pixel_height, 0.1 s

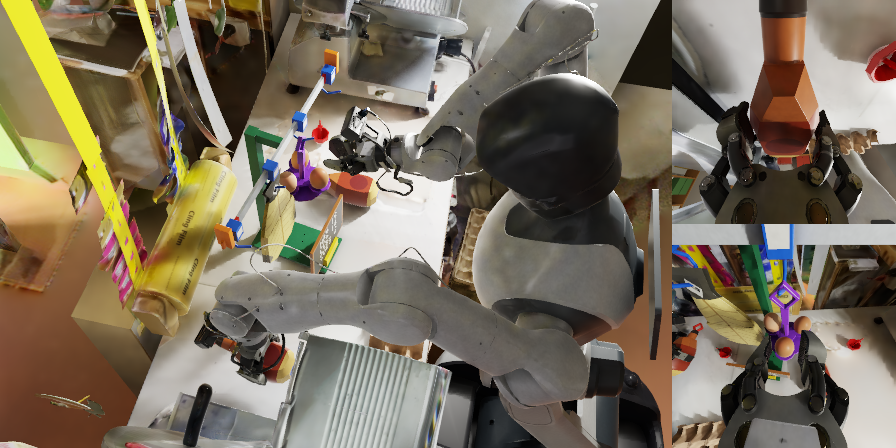R -7 1056 871, -91 33 23, 25 2 97, 39. L -142 1263 490, 9 99 -4, 38 0 93, 85. Camera 1335, 0 84 55, 100 -1 0

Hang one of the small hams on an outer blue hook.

R330156279500500500501 L264358077501500501471
